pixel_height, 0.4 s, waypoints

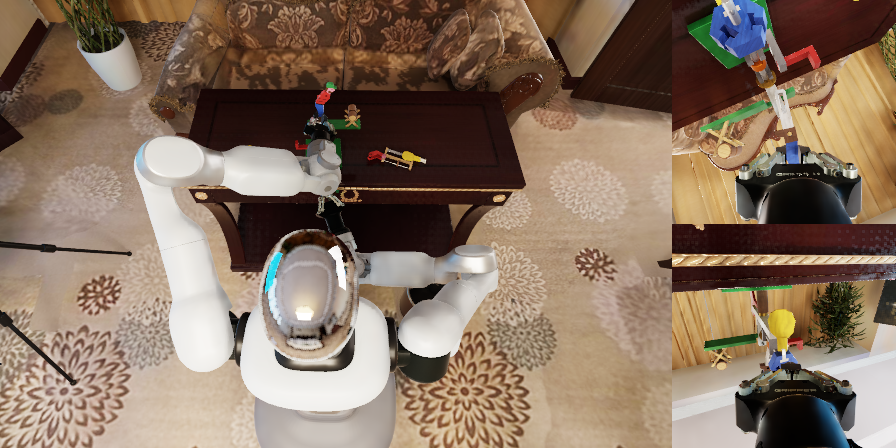R -45 953 701, -34 -35 88, -93 0 -36, 0. L -43 820 845, -5 25 97, -92 -39 5, 17. Camera 1054, 1 87 49, 100 -1 0

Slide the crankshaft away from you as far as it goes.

R319179102500500500500 L321110235506499500483
